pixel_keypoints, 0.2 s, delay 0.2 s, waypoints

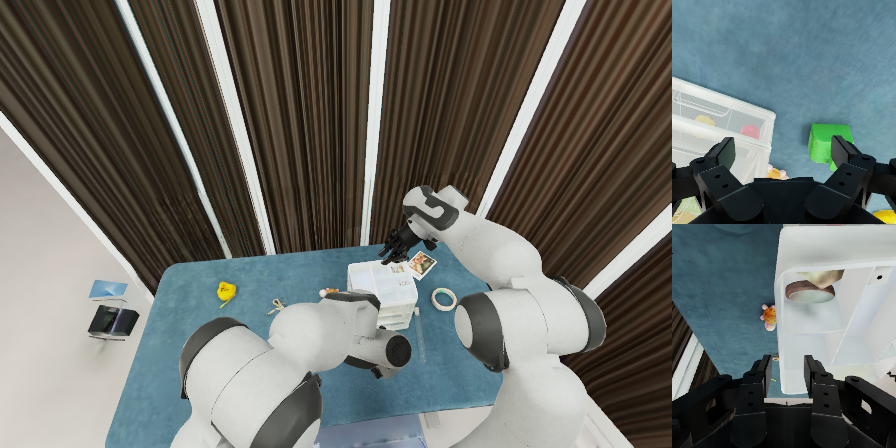R 170 115 1054, -59 63 50, 15 69 -71, 30. L 86 389 1004, -18 29 94, -84 44 -30, 85. Camera 1103, -2 -70 -71

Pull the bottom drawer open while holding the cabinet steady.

R568525518542545522546564517 L537684559515682564544671547
